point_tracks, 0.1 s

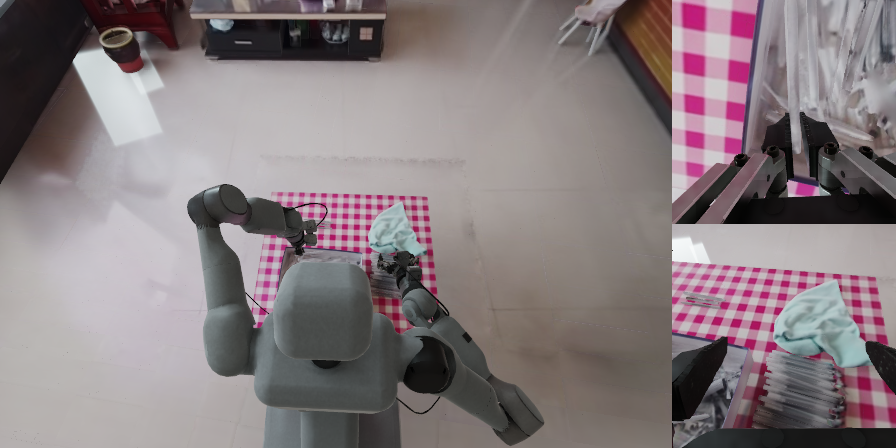R 210 107 1289, -8 -42 90, 100 -8 6, 100. L -147 124 1478, 2 45 89, 19 88 -44, 8. Camera 1446, -1 -49 -87
0: (401.8, 270.8, 1.181)
1: (377.2, 254.5, 1.286)
2: (409.7, 251.8, 1.293)
10: (297.4, 242.2, 1.370)
11: (301.4, 256.7, 1.471)
12: (300.4, 250.6, 1.484)

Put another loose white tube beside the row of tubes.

10: (298.3, 236.2, 1.386)
11: (302.4, 248.5, 1.493)
12: (301.9, 244.2, 1.501)
